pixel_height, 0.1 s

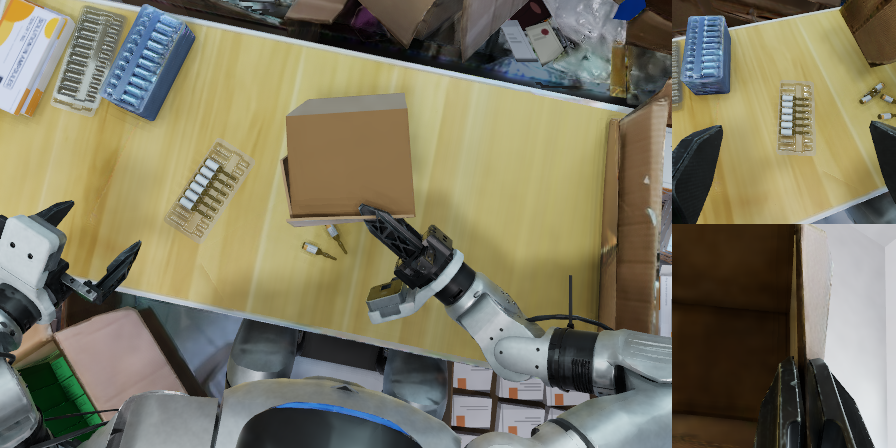R 36 648 74, -76 -11 64, -20 -90 -40, 3. L -252 653 55, 45 57 68, 85 -6 -52, 82. Camera 866, 0 100 9, 100 0 0

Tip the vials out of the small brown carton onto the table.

R376204225491508510497 L100229214500501499500
